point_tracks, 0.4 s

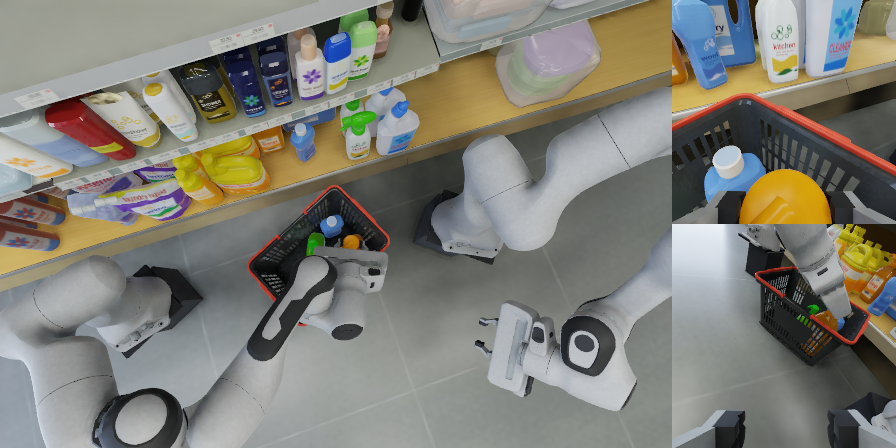R 358 268 862, -67 -19 72, 13 -98 -14, 45. L 43 56 995, 6 -66 75, 100 10 0, 45. Camera 1062, 0 -18 -98
0: (535.1, 355.8, 0.776)
1: (479.8, 346.1, 0.867)
2: (484.7, 321.0, 0.858)
10: (349.6, 276.4, 0.905)
11: (362.6, 244.9, 0.995)
12: (339.8, 242.6, 0.995)

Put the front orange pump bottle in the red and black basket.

0: (535.1, 355.8, 0.777)
1: (479.8, 346.0, 0.867)
2: (484.6, 321.0, 0.858)
10: (349.5, 276.2, 0.927)
11: (364.2, 245.6, 1.017)
12: (337.0, 243.0, 1.017)
